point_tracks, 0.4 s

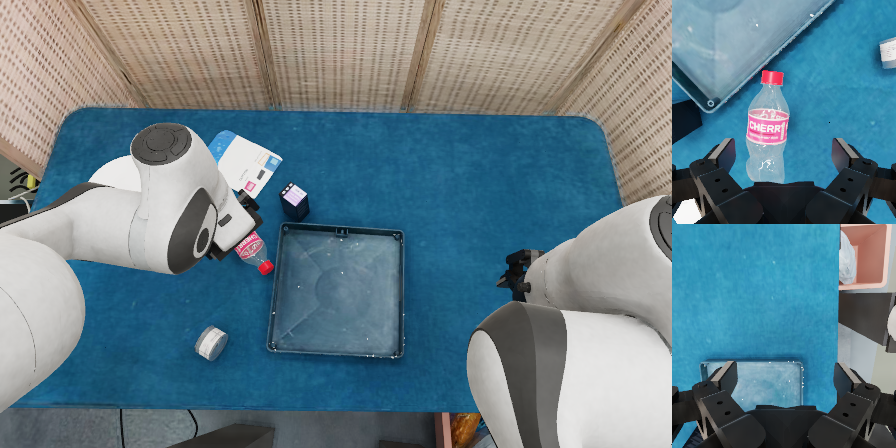R 237 129 567, 0 37 93, -8 93 -37, 85. L -201 27 783, 1 37 93, -70 67 -26, 85. Camera 875, 0 -37 -93
0: (549.3, 300.4, 0.455)
1: (504.5, 280.1, 0.586)
2: (509.9, 356.7, 0.548)
10: (212.8, 213.0, 0.672)
11: (209.5, 256.7, 0.770)
12: (251.4, 219.7, 0.797)

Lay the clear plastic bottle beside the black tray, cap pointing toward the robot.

10: (221.2, 208.3, 0.699)
11: (215.0, 249.4, 0.798)
12: (258.2, 217.1, 0.823)
